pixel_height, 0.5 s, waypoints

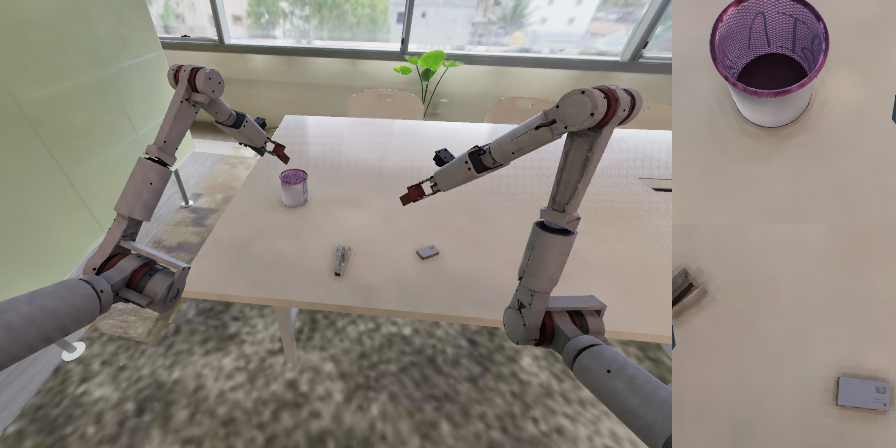R 176 353 519, -33 76 56, 86 0 50, 78. L -168 376 740, 34 76 55, 85 0 -53, 78. Base. Head 0 40. Camera 569, 0 64 77, 100 0 0

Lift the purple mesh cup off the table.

R418196216500501500500 L275158192499499501500 B524503507 E500499
